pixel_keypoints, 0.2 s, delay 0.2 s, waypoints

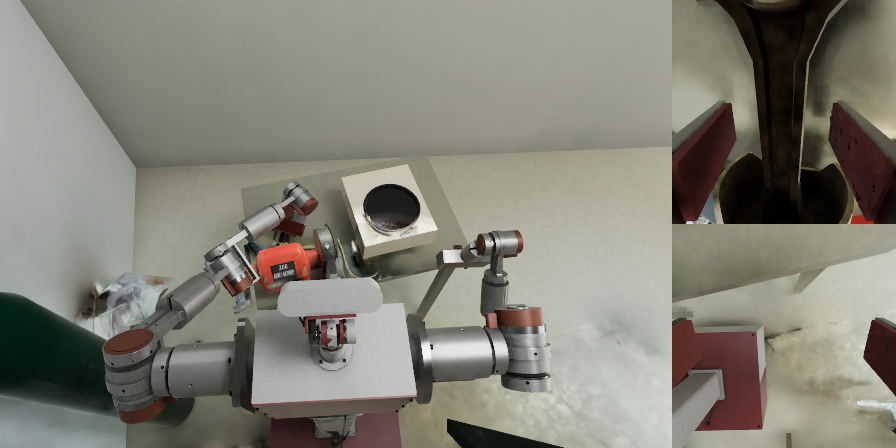R 407 146 1353, -1 30 95, 100 -2 1, 84. L -212 54 1518, -22 56 80, 96 27 8, 48. Camera 1359, 0 -52 -86

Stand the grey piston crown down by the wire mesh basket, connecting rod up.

R627551500601563500630562500 L450496505450523503444520505
